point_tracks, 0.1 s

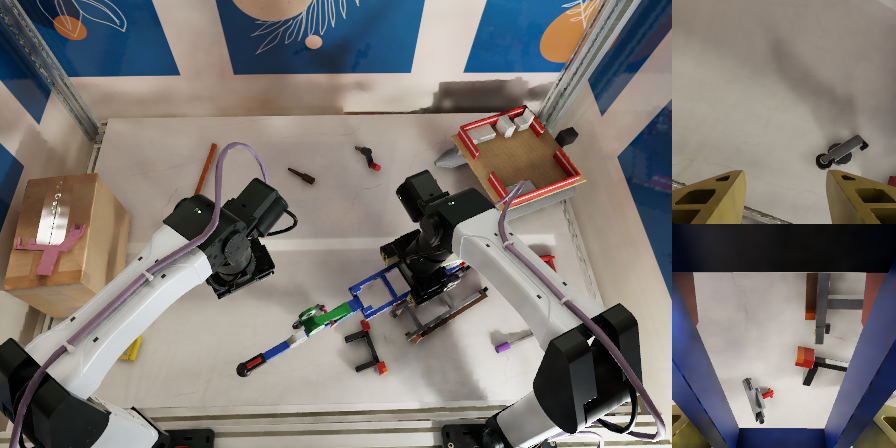R 119 102 830, -25 50 83, 49 81 -33, 64. L -156 88 773, -6 32 95, 88 -42 20, 39. Camera 905, 0 -48 -88
0: (429.2, 250.4, 0.731)
1: (389.3, 260.7, 0.844)
2: (414.0, 300.0, 0.816)
10: (233.2, 258.4, 0.660)
11: (260.1, 268.2, 0.779)
12: (227.5, 283.8, 0.767)

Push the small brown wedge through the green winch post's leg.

0: (429.8, 250.6, 0.729)
1: (396.3, 270.5, 0.836)
2: (409.1, 290.4, 0.822)
10: (250.8, 248.0, 0.694)
11: (270.9, 251.0, 0.816)
12: (239.8, 265.1, 0.805)
